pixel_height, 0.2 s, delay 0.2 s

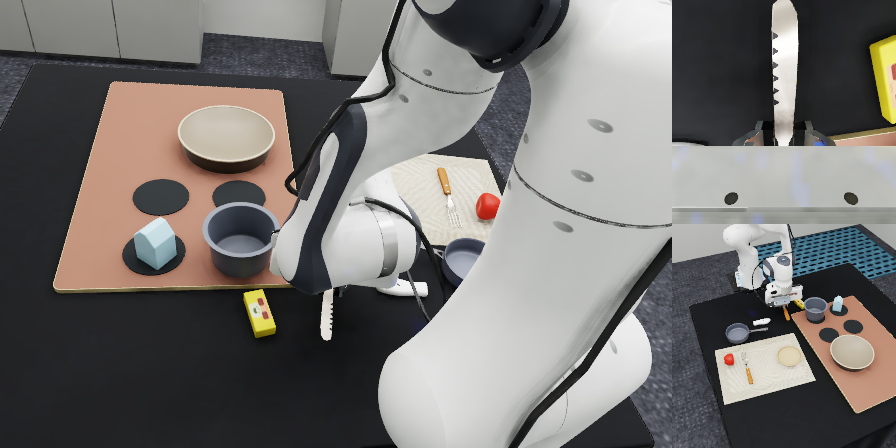R 89 674 545, 0 100 0, -100 0 3, 16. Camera 727, 10 69 72, 99 -15 0

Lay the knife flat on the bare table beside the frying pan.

R330287055500500500484
